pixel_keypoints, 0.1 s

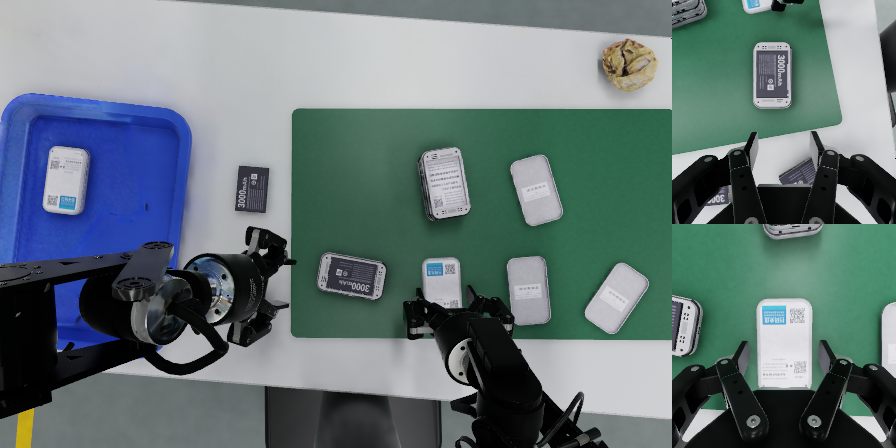R 165 105 676, -1 -33 94, 100 -4 -1, 74. L -71 80 604, 37 8 93, -18 98 -1, 56. Camera 695, -1 -1 -100

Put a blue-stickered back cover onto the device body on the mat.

R629669506576604505638600505 L398595500444626500454549500
